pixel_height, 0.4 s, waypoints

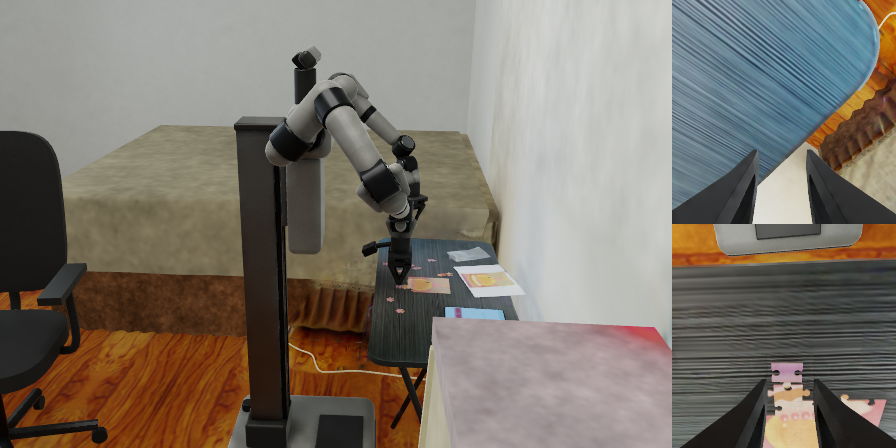R 185 796 1712, 0 100 1, 13 -1 99, 28. L 254 740 2063, 1 100 -1, -53 1 84, 30. Base. Camera 822, 0 34 94, 100 0 0

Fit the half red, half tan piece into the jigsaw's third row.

R443265039498467499499 L411220082500500500499
